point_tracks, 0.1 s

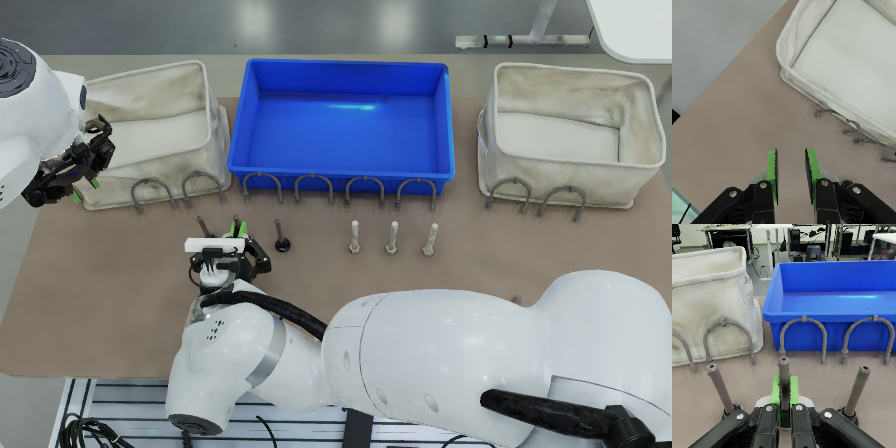R -166 11 896, 2 -70 71, 100 0 -3, 8. L -388 -58 804, -23 23 94, 72 -61 33, 27. Camera 853, -2 -49 -87
0: (226.2, 286.2, 0.811)
1: (229.8, 230.6, 0.897)
2: (246.2, 230.6, 0.896)
10: (61.4, 158.3, 0.691)
11: (95.0, 176.9, 0.812)
12: (67.9, 195.0, 0.797)

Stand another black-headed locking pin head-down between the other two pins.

0: (226.9, 285.7, 0.813)
1: (232.9, 230.6, 0.899)
2: (244.6, 230.6, 0.898)
10: (61.3, 158.2, 0.691)
11: (94.8, 176.9, 0.812)
12: (68.0, 194.9, 0.797)
